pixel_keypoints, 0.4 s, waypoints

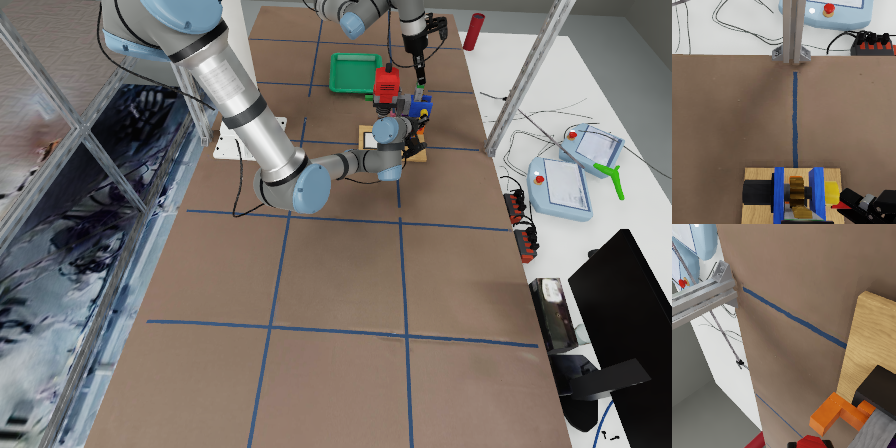R 311 -364 1281, 54 -27 80, -71 36 60, 19. L 298 -508 1196, 33 55 77, -6 82 -56, 35. Camera 1005, 1 -57 -82

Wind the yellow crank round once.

R575357498588353502583357493 L580234500586286508584280492
